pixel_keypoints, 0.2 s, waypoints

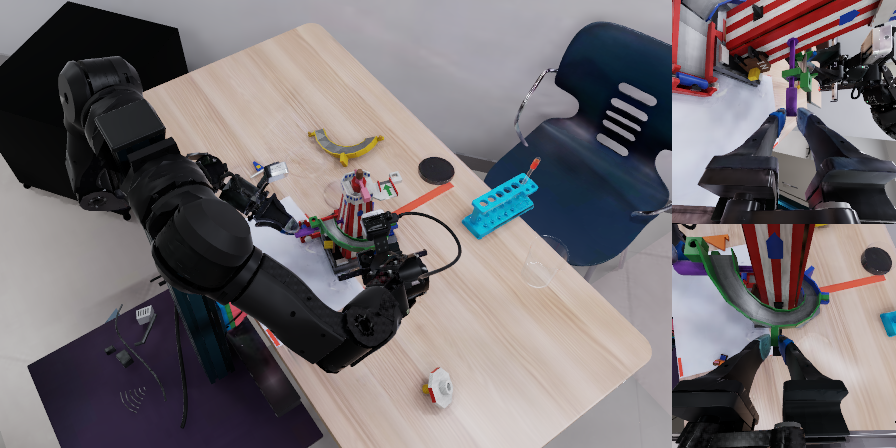R 63 62 1166, -24 -12 96, 94 -27 20, 9. L -78 12 1183, 83 55 4, 16 -17 -97, 13. Camera 1094, 1 -57 -82

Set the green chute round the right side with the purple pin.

R553567500528551501538546499 L412455491465507505463507494
